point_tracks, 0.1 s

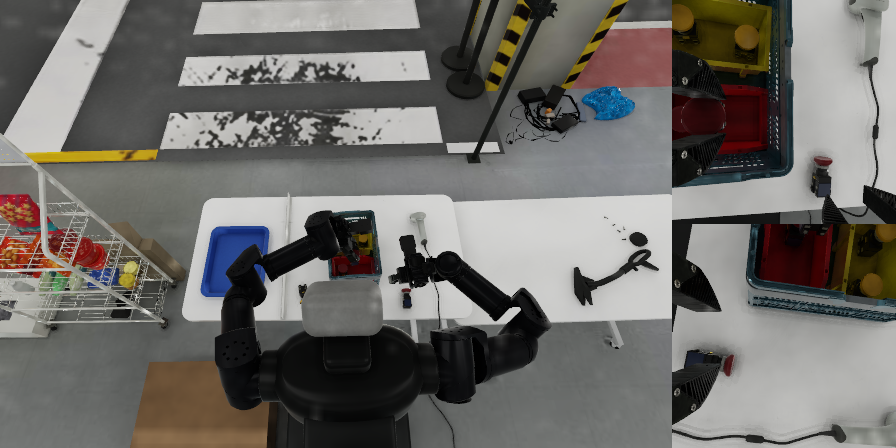R 243 206 1368, -3 26 96, 99 -14 7, 51. L 76 115 1404, 37 43 83, 5 88 -48, 33. Camera 1489, -2 -49 -87
0: (408.5, 275.1, 1.252)
1: (391.9, 280.7, 1.365)
2: (410.5, 277.7, 1.370)
10: (344.9, 241.8, 1.305)
11: (356.3, 260.3, 1.391)
12: (355.2, 247.7, 1.417)

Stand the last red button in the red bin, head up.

0: (414.1, 289.5, 1.276)
1: (398.9, 293.4, 1.391)
2: (417.9, 293.6, 1.389)
10: (346.7, 246.8, 1.332)
11: (357.4, 262.8, 1.423)
12: (356.7, 254.5, 1.440)
